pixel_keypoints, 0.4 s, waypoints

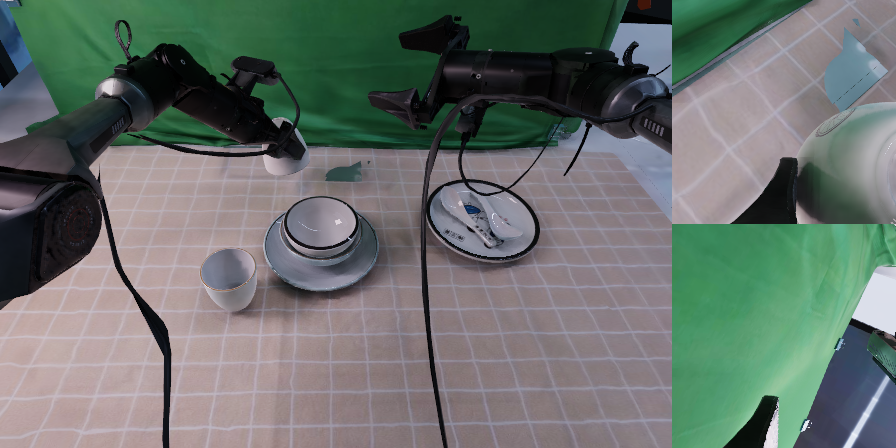R 79 -207 564, -83 -24 50, -42 86 -28, 98. L -89 -130 677, 52 22 82, 73 37 -57, 71. Camera 518, 3 -68 -73

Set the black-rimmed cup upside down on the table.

R650282507578225510544327508 L404357543455418569436398526
